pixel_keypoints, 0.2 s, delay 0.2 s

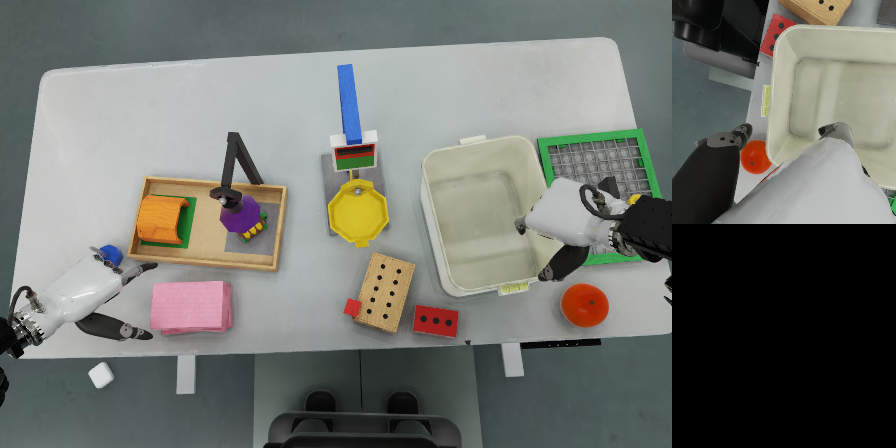R 293 39 743, -4 46 89, -26 -86 44, 60, tips 42 85 228, 50 164 224, 11 109 168, -6 123 161, -22 138 155. L -321 128 859, 56 24 80, 2 -96 28, 91, tips -66 62 229, -74 177 214, -16 105 170, 1 120 164, 17 134 159. Camera 869, -5 -29 -96

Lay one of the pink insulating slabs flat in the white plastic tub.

R743480500717577501694506499t500500500i500500500l500500500 L239606507311569507302674507t501500500i500500500m500500500
